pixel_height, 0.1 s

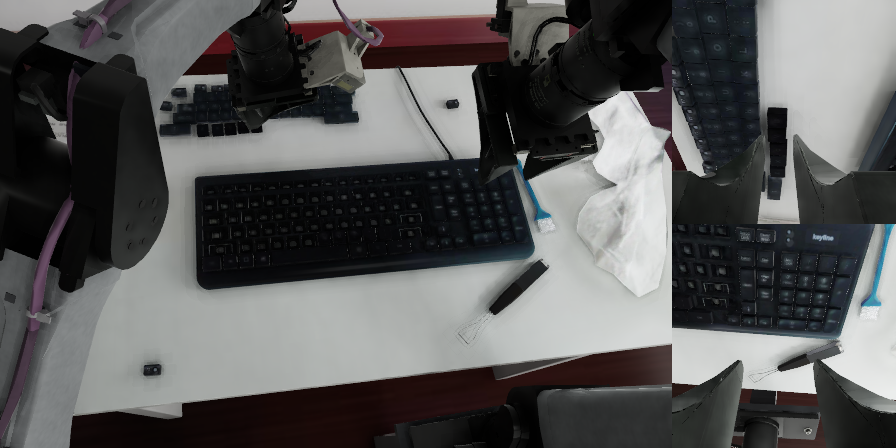R 220 422 266, -9 97 22, 98 4 20, 52. L -63 521 394, 15 99 8, 16 5 -99, 21. Camera 558, 8 91 41, 100 -8 0

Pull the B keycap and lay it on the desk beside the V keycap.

R512170135502504496501 L241095097501500491499
